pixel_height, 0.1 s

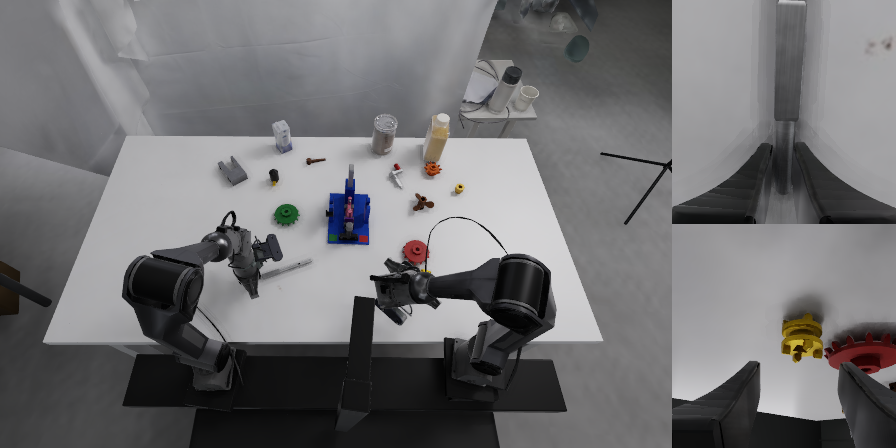R 227 862 365, 48 77 43, -69 1 73, 47. L -210 913 384, 0 100 0, 36 0 -93, 10. Camera 927, 1 85 52, 100 -2 0

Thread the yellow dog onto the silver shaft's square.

R423277044501503499501 L251277029501500500490
